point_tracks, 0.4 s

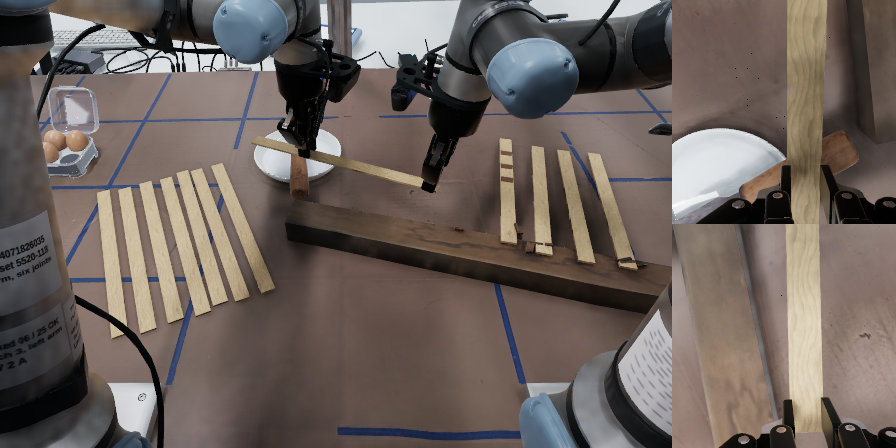R 155 -71 747, -10 65 75, 43 -65 62, 23. L -51 -138 823, 3 69 72, -43 66 -61, 22. Camera 601, -3 -70 -71
0: (452.7, 119.5, 0.657)
1: (427.1, 188.1, 0.734)
2: (435.1, 172.5, 0.761)
10: (301.5, 86.8, 0.737)
11: (301.9, 154.0, 0.811)
12: (312.8, 141.1, 0.836)

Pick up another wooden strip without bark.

0: (461.6, 104.9, 0.634)
1: (429.8, 180.0, 0.706)
2: (446.0, 156.8, 0.745)
10: (296.7, 88.4, 0.737)
11: (300.3, 152.3, 0.816)
12: (305.7, 146.1, 0.829)
